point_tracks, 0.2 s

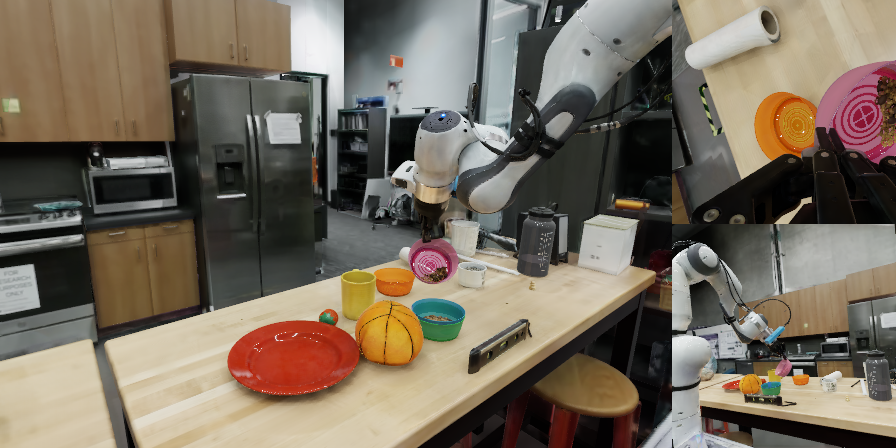R 223 34 971, 10 65 75, 14 74 -66, 2. Camera 459, 0 -97 -24
0: (430.5, 204.2, 0.881)
1: (425.4, 234.4, 0.979)
2: (428.0, 241.3, 0.964)

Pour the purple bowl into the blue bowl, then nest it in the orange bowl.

0: (437.4, 217.4, 0.839)
1: (428.7, 239.4, 0.948)
2: (430.9, 246.8, 0.938)
